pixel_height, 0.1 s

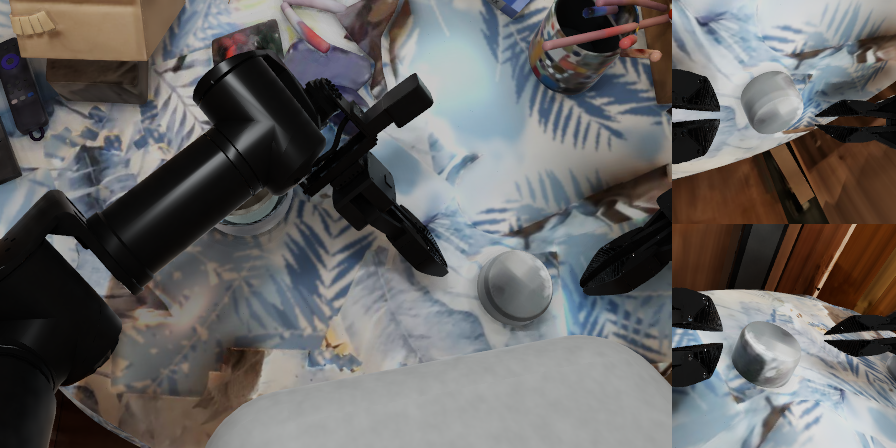R 310 838 114, -75 45 -49, 5 77 64, 11. L 125 834 135, 68 48 -55, -2 -74 -67, 6. Camera 894, 0 98 22, 100 0 0

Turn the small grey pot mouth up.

R591284056500500500499 L444268060499501499499
